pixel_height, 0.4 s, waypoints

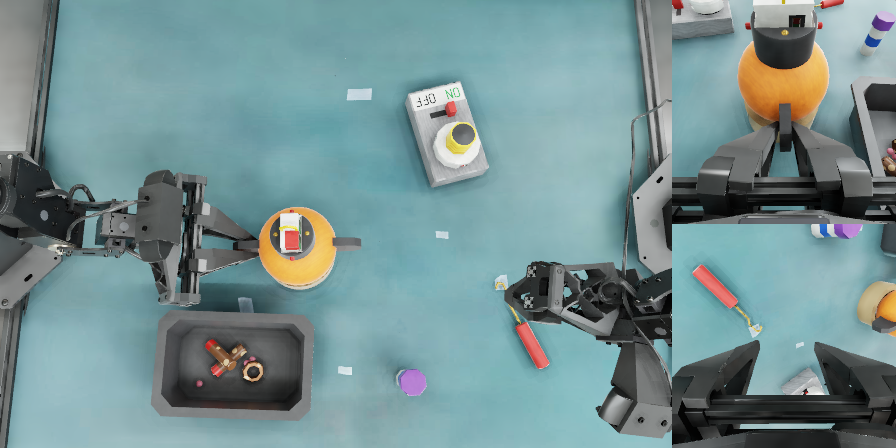R 234 652 45, -42 91 1, -90 -42 15, 54. L -97 716 119, 88 48 -2, 0 -4 -100, 10. Camera 781, 2 98 20, 100 -2 0

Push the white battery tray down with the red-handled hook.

R546335091541465474500 L247248065500500500490
